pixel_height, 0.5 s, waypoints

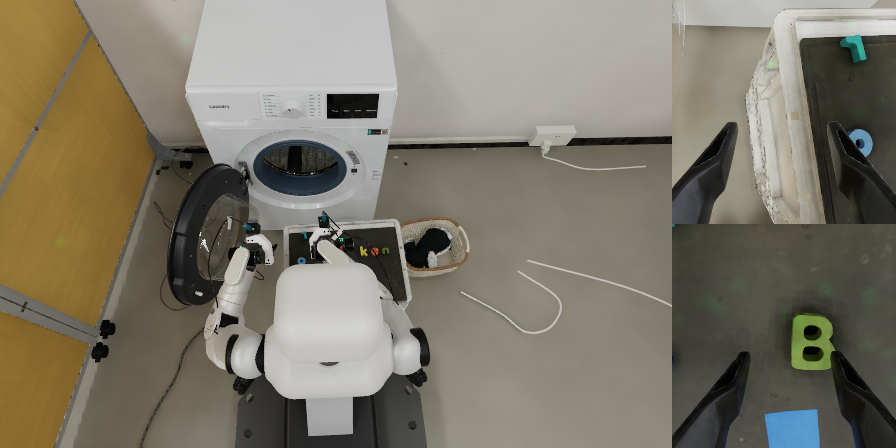R -19 1103 478, -3 94 33, 99 -1 14, 38. L -197 1045 470, 23 73 64, 97 -24 -7, 40. Camera 1608, 1 89 46, 100 -1 0

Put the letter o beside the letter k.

R313249504521435502501 L268246563
